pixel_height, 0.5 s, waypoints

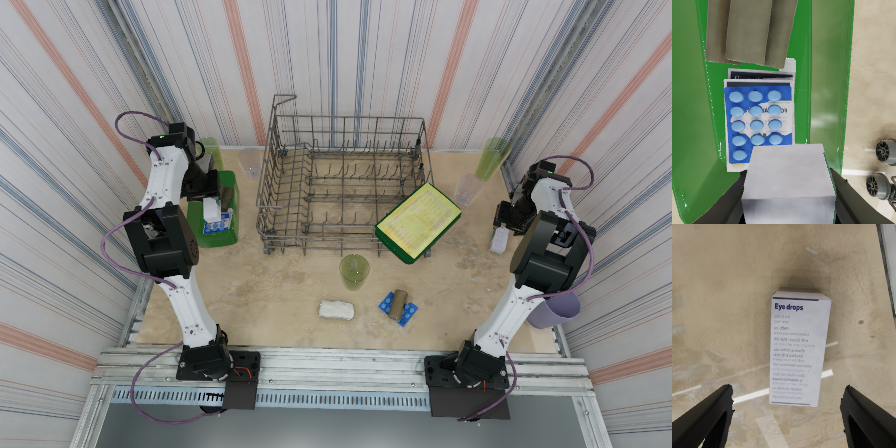R 489 873 534, 3 99 12, 93 2 -37, 56. L -354 801 595, 6 98 17, 99 -8 13, 36. Camera 952, 0 84 54, 100 0 0

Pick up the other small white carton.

R504237064489501503501 L211198152500500500497
